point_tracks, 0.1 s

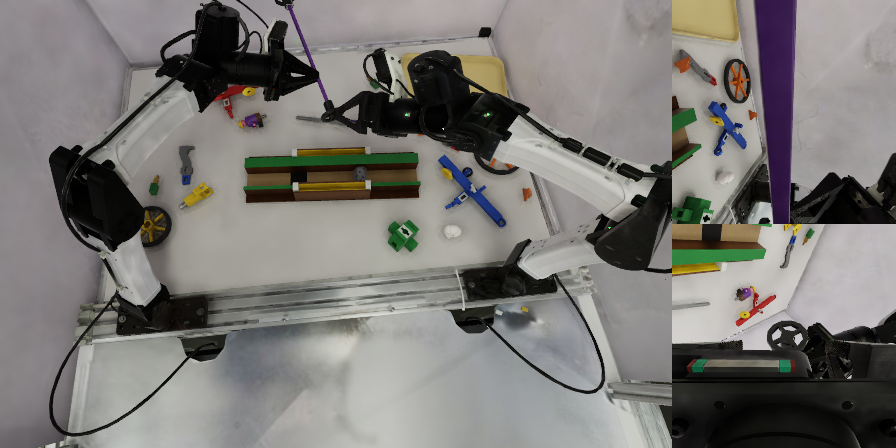R 31 -199 688, -79 -17 59, -61 12 -79, 77. L -45 -286 719, 95 -4 32, 30 -24 -92, 5. Camera 885, -2 -36 -93
0: (412.2, 116.4, 0.618)
1: (367.2, 119.0, 0.726)
2: (337.0, 113.2, 0.650)
10: (249.2, 69.5, 0.680)
11: (314.5, 71.2, 0.707)
12: (311.2, 79.2, 0.730)

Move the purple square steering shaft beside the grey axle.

0: (412.3, 116.4, 0.618)
1: (367.4, 119.0, 0.726)
2: (336.9, 113.2, 0.650)
10: (248.4, 69.4, 0.680)
11: (313.3, 72.1, 0.710)
12: (310.6, 78.3, 0.729)
